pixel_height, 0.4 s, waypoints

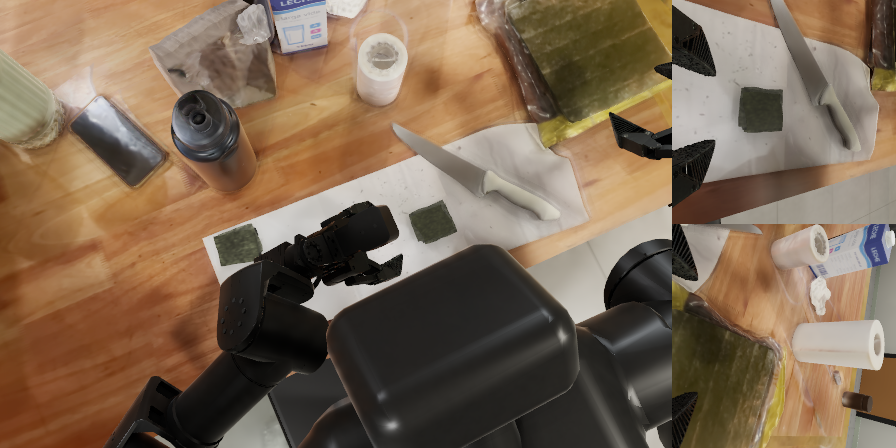R 410 865 329, -56 59 58, 72 -1 70, 95. L 85 979 129, 59 77 25, 39 0 -92, 61. Camera 1020, 0 99 15, 100 0 0

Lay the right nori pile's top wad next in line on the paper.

L430224032500501500499
